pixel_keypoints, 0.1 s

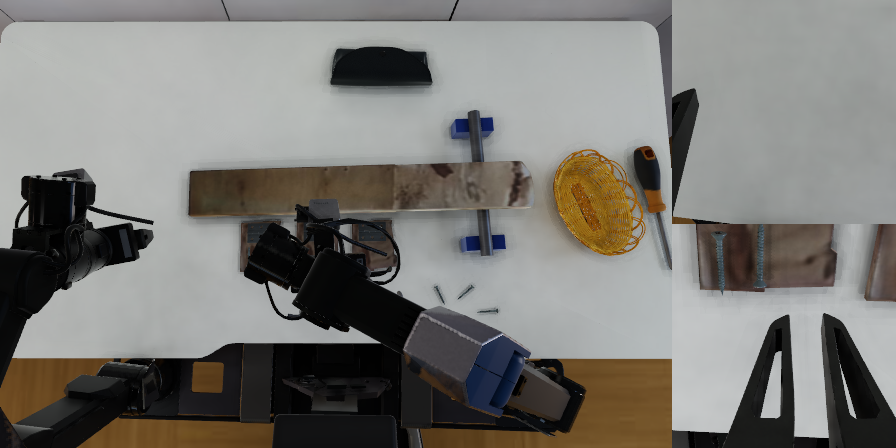R -11 64 770, 0 -6 100, 100 -7 0, 15. L -322 25 724, -4 -11 99, 98 -18 2, 94. Camera 840, 0 -14 -99

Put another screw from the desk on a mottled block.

R504601489488583490512574491 L242547500322515500242536500
